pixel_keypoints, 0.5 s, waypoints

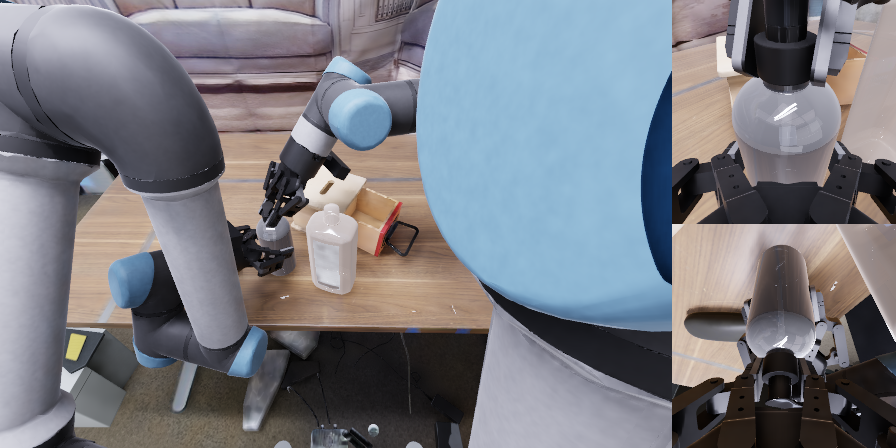R -130 -21 620, -53 77 36, 49 63 -61, 29. L -128 40 686, 64 -16 75, 71 51 -49, 65. Camera 601, -1 -69 -72

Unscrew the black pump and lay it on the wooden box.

R456399526431481484438487517 L393547500448536515435519486
